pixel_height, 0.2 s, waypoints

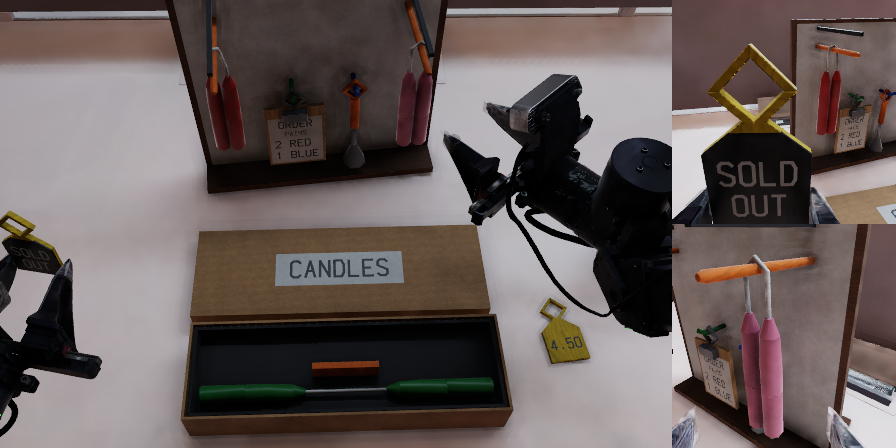R 139 533 496, -67 3 74, 75 2 67, 65. L -261 503 309, 18 0 98, 98 0 -18, 44. Camera 721, -1 82 58, 100 1 0

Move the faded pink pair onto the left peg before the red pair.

R475124196503500501501 L038269219500500500456
